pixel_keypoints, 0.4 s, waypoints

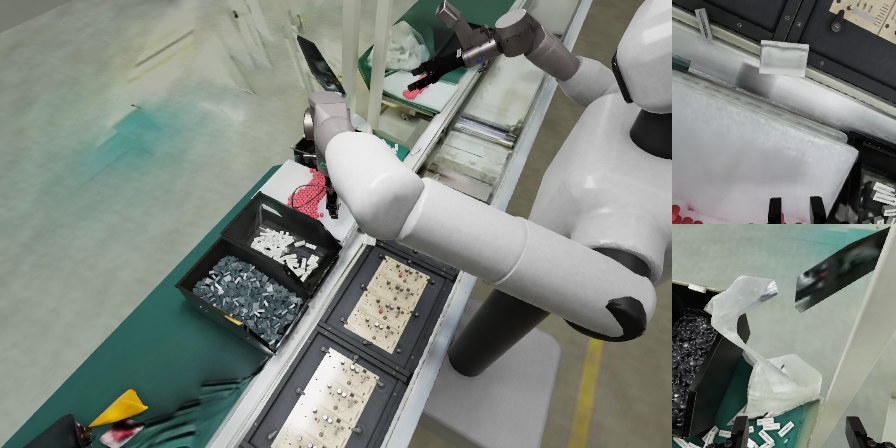R 215 -397 1023, -79 19 59, 25 -76 59, 70. L -3 -33 918, 5 64 77, -9 77 -63, 20. Camera 829, 0 -59 -81

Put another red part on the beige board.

R620255500576299498580271502 L485421515487484511491464515
